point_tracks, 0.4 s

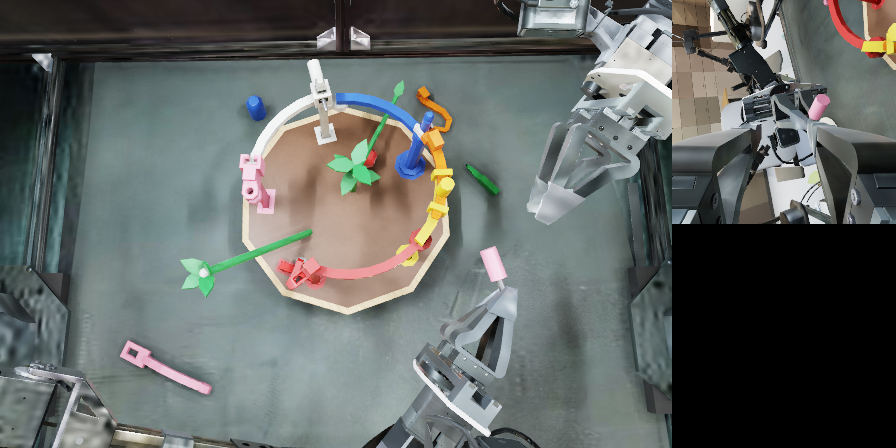R 173 -16 433, -58 76 28, 22 -19 96, 34. L 161 70 488, 62 -78 6, 5 -3 -100, 5. Camera 718, -1 -22 -98
0: (651.3, 83.8, 0.399)
1: (548.6, 209.6, 0.407)
2: (538.2, 199.9, 0.459)
10: (428.3, 400.2, 0.481)
11: (511.9, 299.9, 0.476)
12: (501.8, 297.0, 0.501)

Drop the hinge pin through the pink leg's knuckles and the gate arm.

0: (636.9, 102.6, 0.406)
1: (536.4, 226.1, 0.413)
2: (527.3, 214.9, 0.465)
10: (421.3, 407.6, 0.461)
11: (512.7, 306.6, 0.454)
12: (503.8, 302.6, 0.474)
